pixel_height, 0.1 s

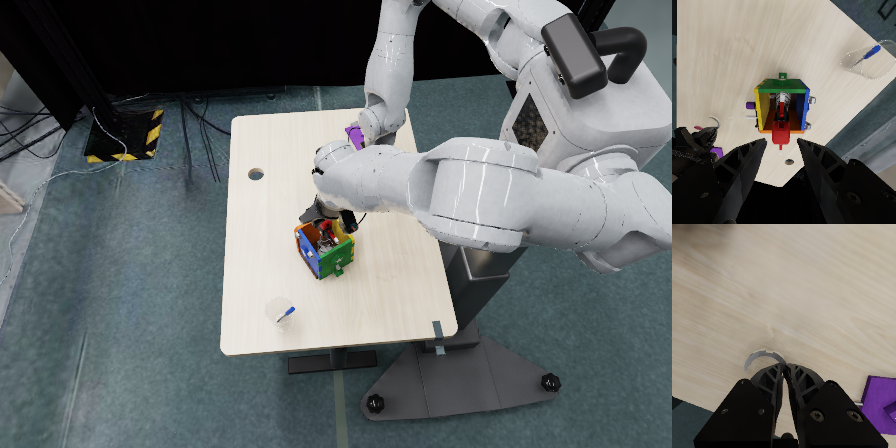R 113 1024 749, 0 100 0, -50 0 87, 5. L -27 840 510, -15 96 24, -84 0 -54, 38. Camera 1071, 0 86 50, 100 0 0

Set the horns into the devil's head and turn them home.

R376179049500500500495 L326216231500500500501
